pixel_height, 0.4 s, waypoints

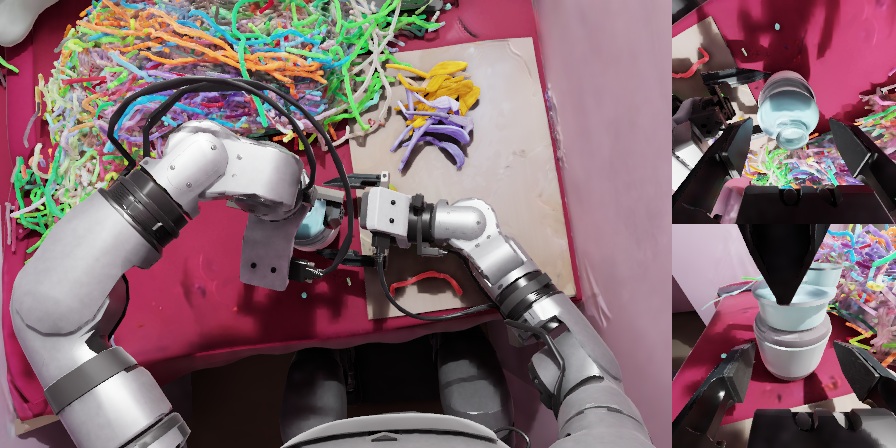R -75 672 96, -97 20 9, 10 1 100, 80. L -105 608 96, -1 100 -1, -97 -1 22, 80. Camera 718, -10 99 13, 100 10 0

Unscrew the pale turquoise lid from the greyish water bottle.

R322219044499500500500 L298212098500500500500
